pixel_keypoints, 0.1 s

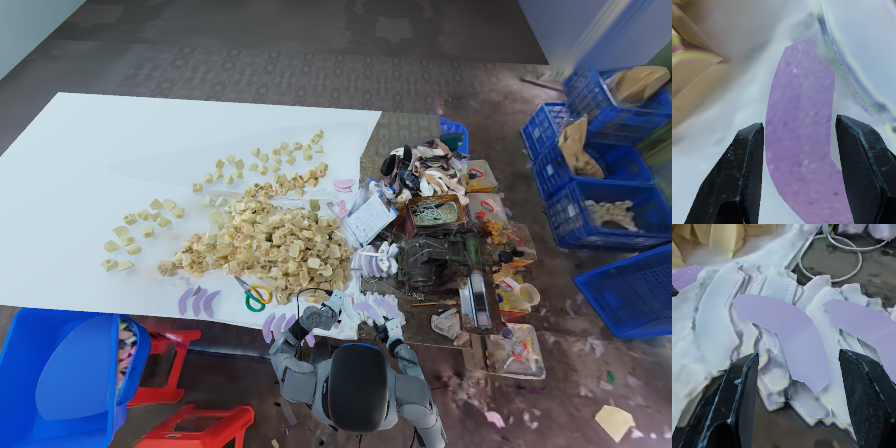R 164 364 986, -39 -45 80, 91 -29 29, 37. L -4 340 1049, 18 9 98, 89 40 -20, 31. Camera 1109, 0 -46 -89

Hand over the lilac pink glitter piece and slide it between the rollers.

R560682500537647503547638495 L495634490507625491497618490
